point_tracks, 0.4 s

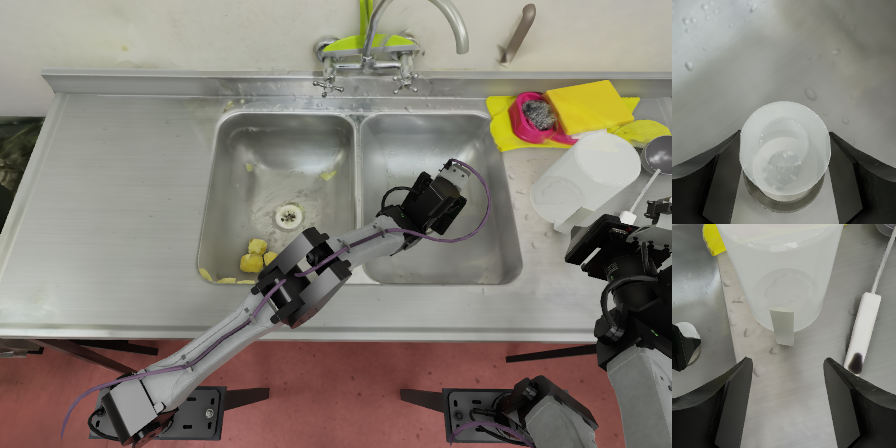R 435 19 619, 25 -69 68, 96 25 -10, 58. L 239 -44 912, 51 -37 78, 78 58 -24, 65. Camera 864, 0 -39 -92
0: (616.4, 294.1, 0.537)
1: (572.9, 229.4, 0.623)
2: (621.4, 241.5, 0.616)
10: (416.4, 224.2, 0.819)
11: (448.0, 216.0, 0.902)
12: (418.8, 196.3, 0.923)

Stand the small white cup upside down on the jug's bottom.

0: (607.7, 291.9, 0.539)
1: (555.6, 225.0, 0.624)
2: (619.2, 241.7, 0.619)
10: (419.5, 216.7, 0.782)
11: (451.9, 209.5, 0.865)
12: (421.8, 189.8, 0.887)
